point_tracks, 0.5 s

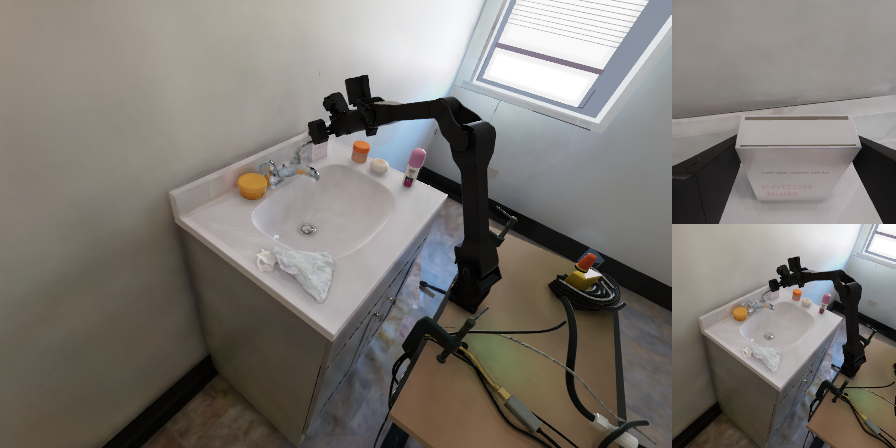R -48 -284 949, -68 -5 73, 68 -40 61, 68. Camera 519, 15 -74 -66
0: (348.3, 123.4, 0.861)
1: (309.6, 134.2, 0.922)
2: (330.3, 127.7, 0.976)

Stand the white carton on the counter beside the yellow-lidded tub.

0: (348.2, 123.3, 0.861)
1: (310.1, 133.8, 0.923)
2: (329.8, 127.6, 0.974)
